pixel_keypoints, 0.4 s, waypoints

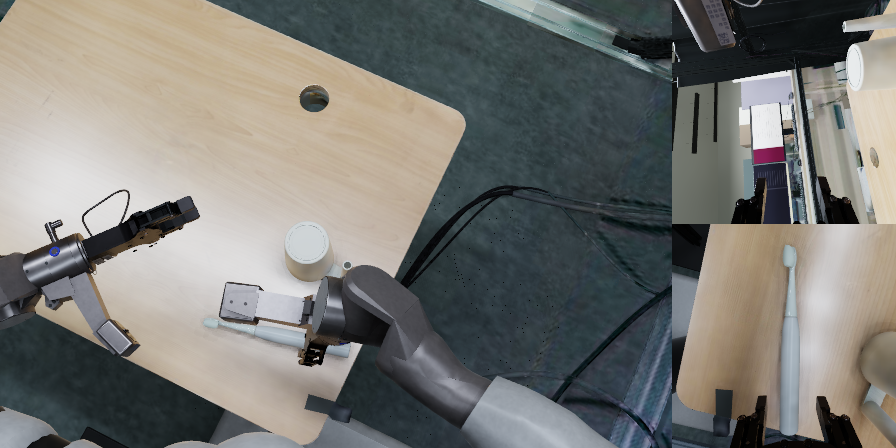R -37 158 1158, -22 25 94, 20 -94 29, 47. L -198 -18 1083, 91 -40 12, -4 21 98, 47. Camera 1227, 0 -30 -95

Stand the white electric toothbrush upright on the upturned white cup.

R483658551462707546472637546 L267534500355488502348470498
